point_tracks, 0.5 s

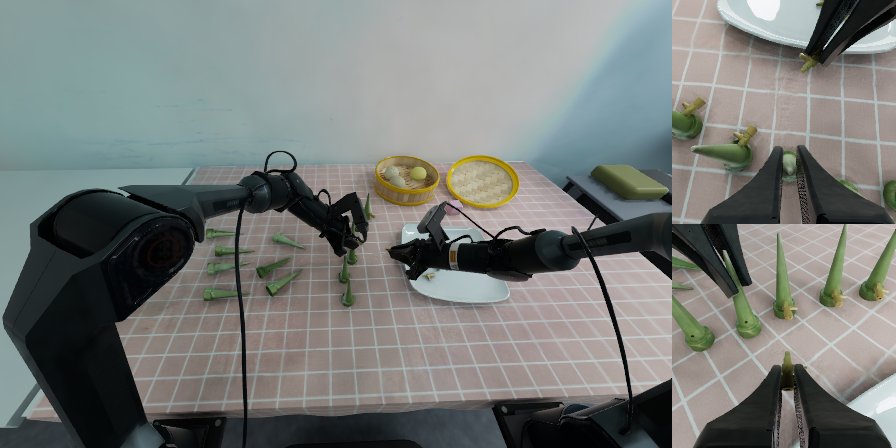R 148 70 562, -69 2 73, 60 -55 58, 7. L 42 45 563, 60 50 62, 12 72 -69, 9. Camera 515, 0 -69 -72
0: (445.9, 255.9, 0.475)
1: (393.2, 255.6, 0.554)
2: (398.1, 248.7, 0.570)
10: (321.8, 217.1, 0.488)
11: (353.9, 246.5, 0.553)
12: (351.9, 237.6, 0.573)

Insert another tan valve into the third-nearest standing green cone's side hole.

0: (428.5, 247.9, 0.496)
1: (379.5, 259.2, 0.562)
2: (381.0, 253.1, 0.575)
10: (321.7, 217.9, 0.489)
11: (353.2, 245.9, 0.557)
12: (351.8, 239.8, 0.571)
